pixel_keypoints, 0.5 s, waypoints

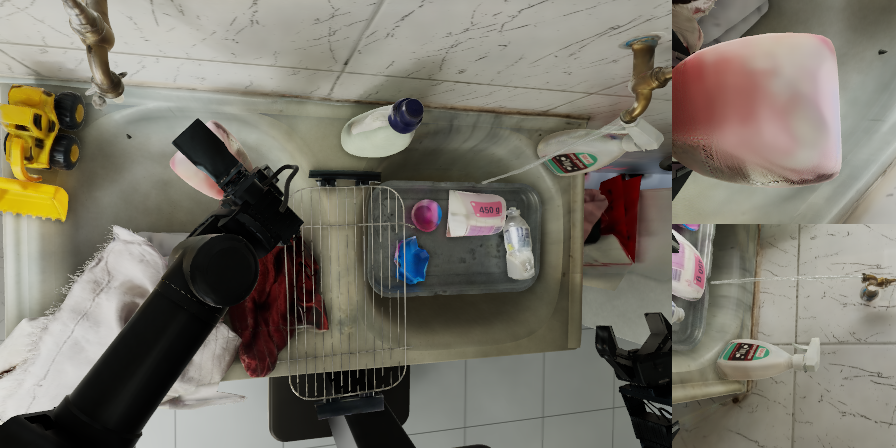R 532 161 665, -19 -96 19, 96 -15 22, 107. L -159 -57 633, -34 -18 92, 71 -70 12, 71. Camera 717, 21 2 -98

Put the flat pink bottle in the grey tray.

R811732500 L478518497481495504453503506
